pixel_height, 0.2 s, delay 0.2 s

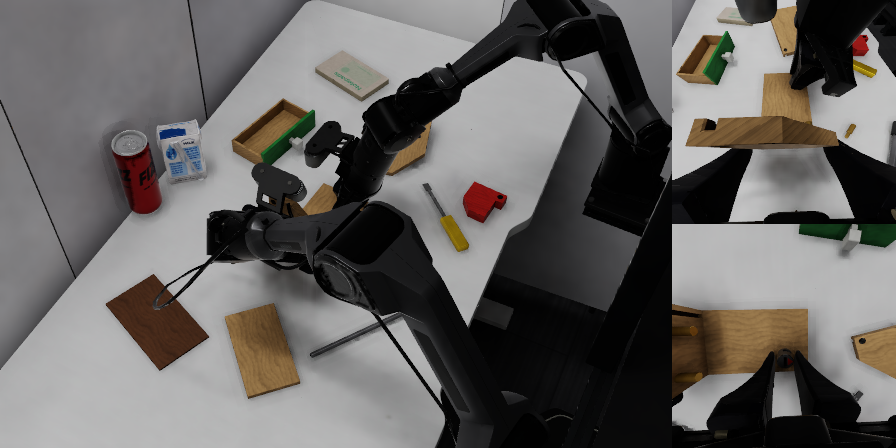R 14 976 859, -27 95 17, 52 -1 86, 20. L -64 957 769, 34 74 58, 86 0 -51, 88. Camera 1023, 0 77 64, 100 0 0

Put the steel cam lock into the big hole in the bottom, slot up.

R348205041499501500494 L296239066500500500493
